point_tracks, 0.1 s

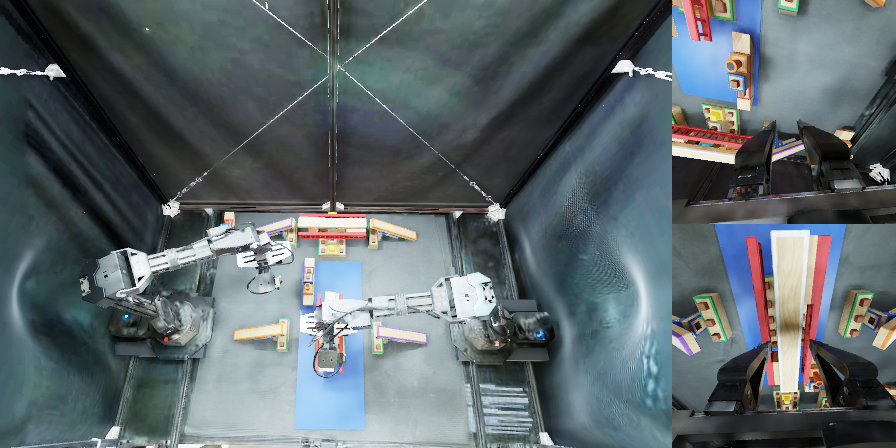R -20 301 1095, -2 45 89, -100 -3 0, 50. L -190 117 1151, 8 41 91, -98 22 -2, 27. Camera 1233, 1 -45 -89
0: (329.1, 319.5, 0.988)
1: (341.3, 329.3, 1.096)
2: (317.0, 328.7, 1.095)
10: (262.9, 249.1, 1.042)
11: (265.3, 264.6, 1.151)
12: (280.6, 261.2, 1.152)

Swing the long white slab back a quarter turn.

0: (329.0, 319.9, 0.990)
1: (341.3, 329.6, 1.097)
2: (317.1, 329.1, 1.097)
10: (262.9, 249.2, 1.042)
11: (265.1, 264.7, 1.151)
12: (280.7, 261.1, 1.152)
